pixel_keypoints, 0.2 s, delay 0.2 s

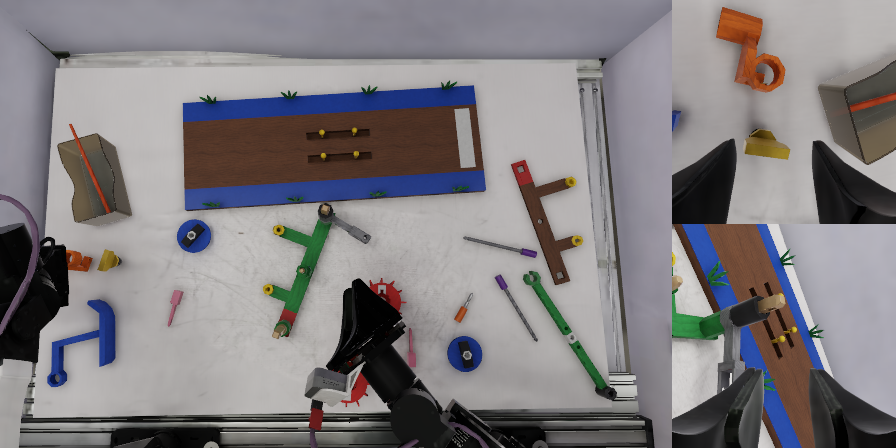R 24 105 629, -62 -74 27, 34 -56 -75, 27. L -462 70 679, -64 -13 76, 4 -99 -14, 39. Camera 841, 1 -13 -99

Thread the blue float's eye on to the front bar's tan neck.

R569704500510616503523593497 L252652605235628598242683578
